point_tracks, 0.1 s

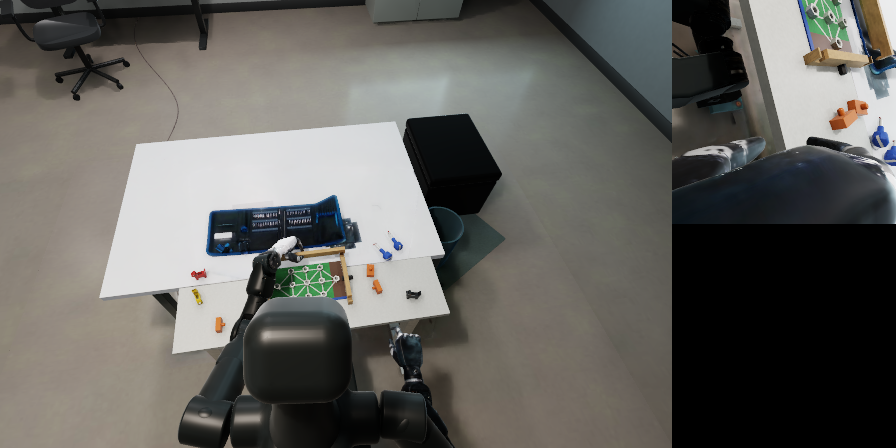R 181 365 1159, -52 -17 84, 15 -98 -11, 31, tips -33 86 168, -36 139 179, -33 94 115, -52 94 112, -70 99 108. L -126 115 1339, 62 43 66, -3 -83 56, 12, tips 4 94 163, 5 133 174, 14 99 111, 32 102 111, 50 107 111. Camera 1237, 2 -57 -82
0: (417.2, 352.5, 1.058)
1: (389.9, 342.6, 1.161)
2: (392.5, 327.8, 1.156)
3: (-0.033, 0.086, 0.168)
4: (-0.036, 0.139, 0.179)
5: (-0.033, 0.094, 0.115)
6: (-0.052, 0.094, 0.112)
7: (-0.070, 0.099, 0.108)
10: (279.8, 241.8, 1.261)
11: (303.0, 250.5, 1.348)
12: (302.7, 257.9, 1.330)
13: (0.004, 0.094, 0.163)
14: (0.005, 0.133, 0.174)
15: (0.014, 0.099, 0.111)
16: (0.032, 0.102, 0.111)
17: (0.050, 0.107, 0.111)

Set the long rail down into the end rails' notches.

0: (417.2, 352.5, 1.058)
1: (389.8, 343.3, 1.162)
2: (392.6, 327.0, 1.156)
10: (281.4, 243.2, 1.267)
11: (304.5, 252.9, 1.351)
12: (304.4, 258.4, 1.337)
17: (0.050, 0.107, 0.110)
